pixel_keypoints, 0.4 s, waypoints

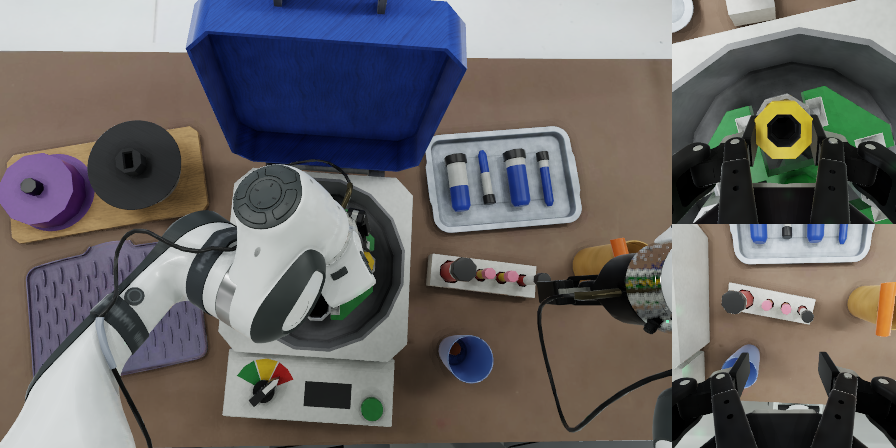R 316 88 580, -2 15 99, 100 -6 3, 67. L 39 65 718, 31 27 91, -30 94 -18, 43. Camera 851, 2 -16 -99

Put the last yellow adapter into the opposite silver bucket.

R795596500703600500762594500 L502536501522569506525550496
